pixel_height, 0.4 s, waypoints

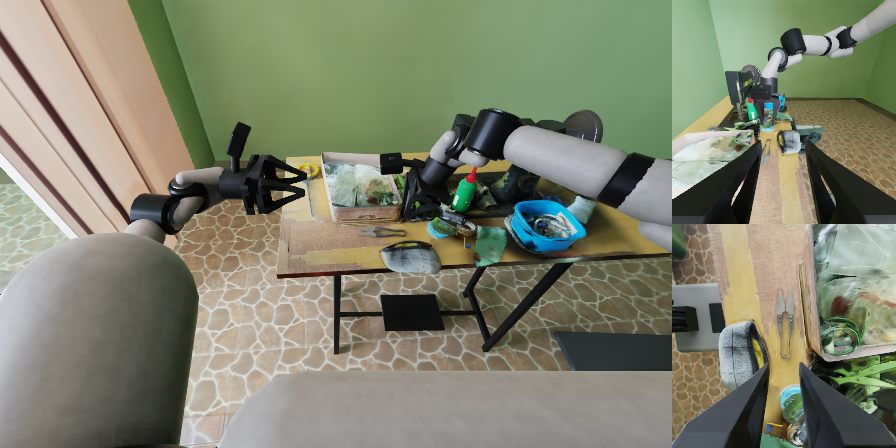R 159 440 475, -33 94 2, 5 -1 100, 31. L -64 337 426, 100 0 0, 0 -1 -100, 45. Base. Camera 527, 0 72 70, 100 0 0

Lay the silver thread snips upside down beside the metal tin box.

R407217059499500473501 L300184190500500500501
